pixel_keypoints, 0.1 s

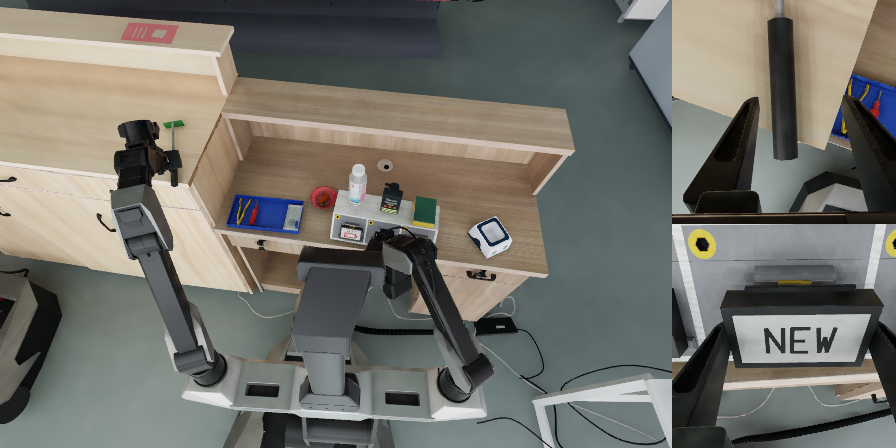R 162 58 1184, 19 -53 83, 98 17 -12, 76. L -476 -176 1019, -12 -18 98, 98 -18 9, 49. Camera 1104, -1 -51 -86

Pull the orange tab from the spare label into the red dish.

R545558503540523501557528505 L316409496345405497318413496
